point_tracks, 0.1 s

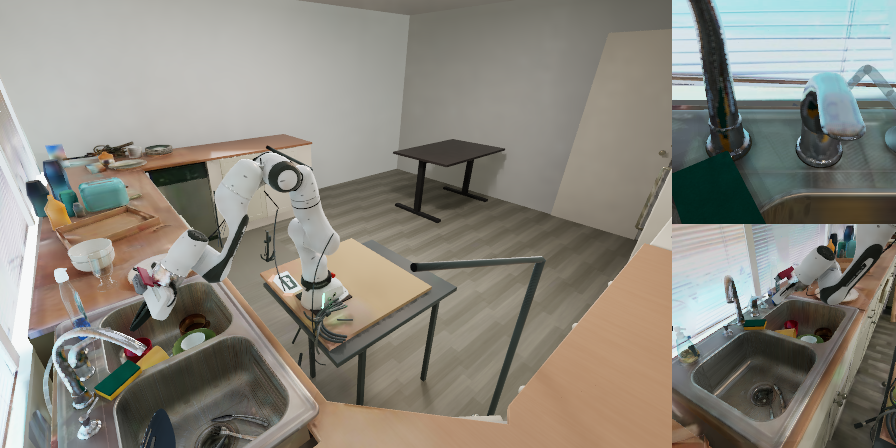R -617 313 986, -56 83 -8, -62 -35 70, 0. Camera 814, 0 -90 -44
0: (157.5, 293.2, 0.996)
1: (134.5, 328.3, 0.979)
2: (133.3, 324.6, 0.993)

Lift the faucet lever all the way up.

0: (154.4, 294.5, 0.991)
1: (131.3, 329.8, 0.975)
2: (130.1, 326.0, 0.989)
